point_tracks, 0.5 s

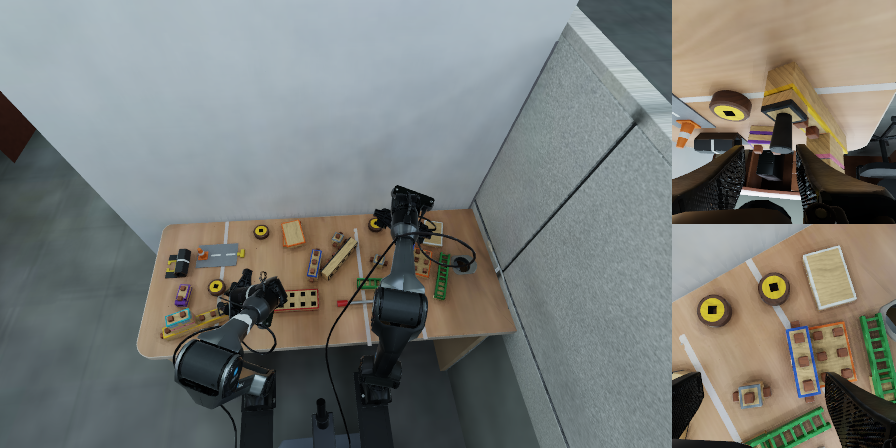R 189 18 1020, 13 26 96, 89 39 -23, 87. L -301 216 973, -69 25 68, -14 88 -46, 37. Camera 1026, 0 -56 -83
0: (403.3, 218.8, 0.905)
1: (384.2, 223.1, 1.032)
2: (418.7, 237.5, 1.007)
10: (250.1, 297.6, 0.892)
11: (224.2, 312.4, 0.960)
12: (230.0, 292.2, 0.986)

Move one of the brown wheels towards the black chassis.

0: (405.9, 205.6, 1.044)
1: (392.3, 212.2, 1.173)
2: (419.2, 230.3, 1.133)
10: (231.0, 285.2, 0.804)
11: (230.5, 297.6, 0.911)
12: (218.2, 278.7, 0.909)
